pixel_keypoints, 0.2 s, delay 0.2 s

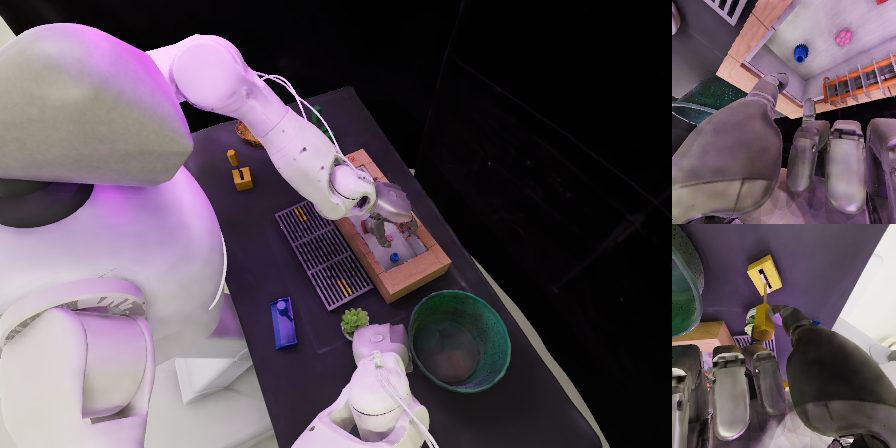R 66 254 708, 12 54 84, -27 83 -49, 19, tips -46 -82 197, -43 -108 196, -26 -77 97, -6 -79 92, 12 -86 83. L 143 36 917, 16 61 77, 87 -45 19, 34, tips -48 75 195, -46 121 196, -27 81 94, -5 83 90, 13 89 80. Camera 891, 0 -53 -85

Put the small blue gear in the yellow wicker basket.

R532679506537698499534714512t500500500i500500500 L557478501568520500551533502
